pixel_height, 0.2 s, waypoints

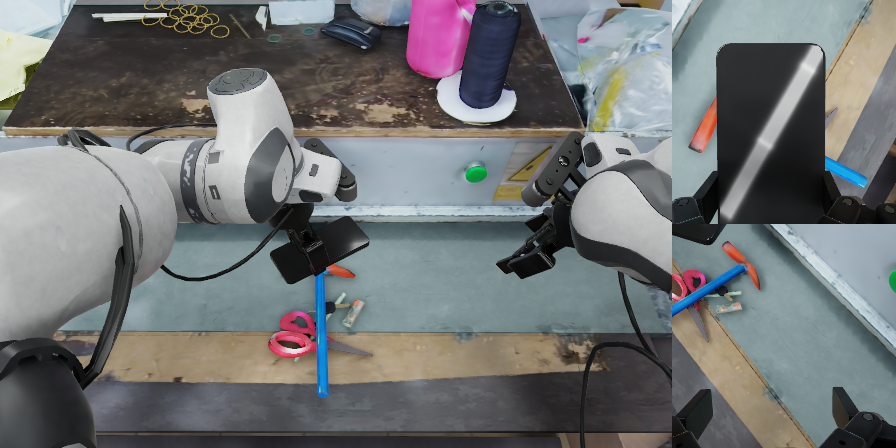R 267 641 432, -36 89 28, 62 0 78, 88. L -48 717 467, 19 98 -4, 50 -13 -85, 74. Camera 933, 0 80 59, 100 0 0

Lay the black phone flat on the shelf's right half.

R516247292499501500500 L313216296500480506459
